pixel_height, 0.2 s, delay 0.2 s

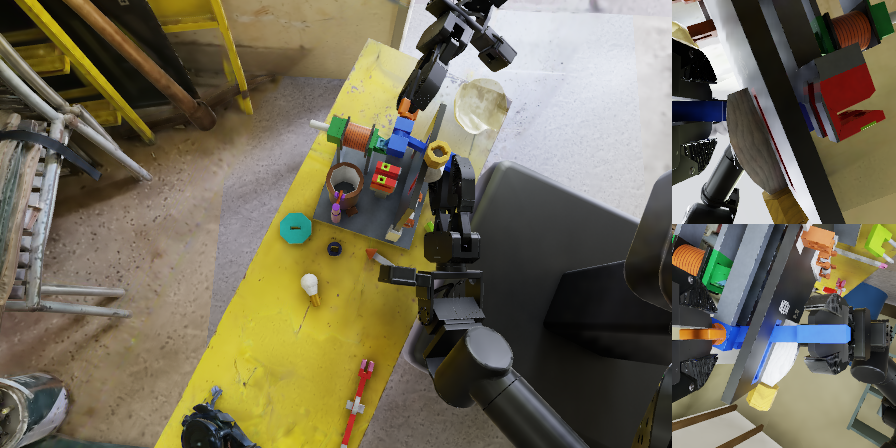R 121 711 334, -43 -5 -90, 38 -92 -13, 10. L 189 750 250, 1 -13 99, 37 -92 -13, 18. Camera 913, 0 98 20, 100 0 0

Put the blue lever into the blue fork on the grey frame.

R412107205489500467490 L451165163500500500482
